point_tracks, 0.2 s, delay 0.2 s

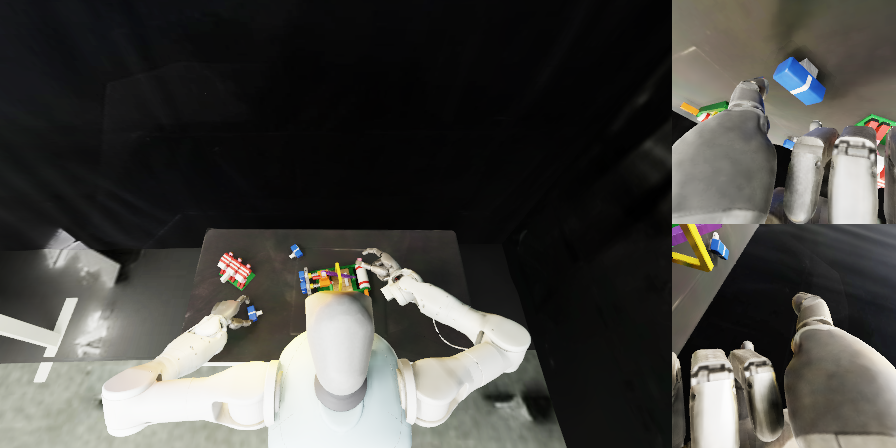R 100 138 1273, -92 -7 38, -38 35 -86, 66, tips -46 -57 206, -42 -133 205, -18 -76 102, 2 -77 94, 20 -85 82. L -353 352 1317, 31 41 86, -33 -80 50, 68, tips -56 62 199, -56 141 199, -20 77 100, 0 79 94, 18 86 83. Camera 1366, 1 -54 -84
0: (393.3, 263.7, 1.227)
1: (365.7, 255.2, 1.309)
2: (358.6, 265.2, 1.236)
3: (-0.046, -0.057, 0.206)
4: (-0.042, -0.133, 0.205)
5: (-0.018, -0.076, 0.102)
6: (0.002, -0.077, 0.094)
7: (0.020, -0.085, 0.082)
10: (228.9, 306.9, 1.214)
11: (244.5, 302.9, 1.339)
12: (248.8, 323.5, 1.295)
13: (-0.056, 0.062, 0.199)
14: (-0.056, 0.141, 0.199)
15: (-0.020, 0.077, 0.100)
16: (0.000, 0.079, 0.094)
17: (0.018, 0.086, 0.083)

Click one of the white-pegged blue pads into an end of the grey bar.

0: (393.3, 263.7, 1.227)
1: (365.7, 255.1, 1.310)
2: (358.5, 265.3, 1.235)
6: (0.002, -0.078, 0.094)
10: (231.9, 308.8, 1.237)
11: (247.0, 304.3, 1.362)
12: (251.5, 325.2, 1.317)
13: (-0.056, 0.063, 0.199)
14: (-0.055, 0.140, 0.199)
15: (-0.021, 0.077, 0.100)
